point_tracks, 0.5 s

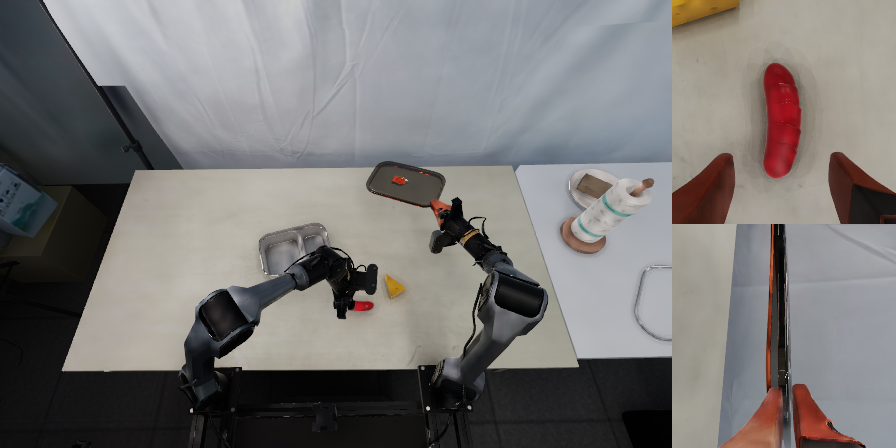R 285 -53 1002, -47 -65 60, -8 -64 -77, 6. L 42 202 967, 25 52 81, -12 85 -51, 55. Camera 1020, -1 -50 -86
0: (463.8, 233.4, 0.930)
1: (434.6, 208.5, 1.012)
2: (435.8, 202.3, 0.991)
10: (340.7, 279.6, 0.869)
11: (349.9, 309.9, 0.948)
12: (352.5, 284.0, 0.986)

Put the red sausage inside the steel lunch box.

0: (463.8, 233.4, 0.930)
1: (434.7, 207.8, 1.009)
2: (435.7, 203.0, 0.994)
10: (346.4, 288.8, 0.917)
11: (354.8, 317.2, 0.994)
12: (357.4, 292.0, 1.033)
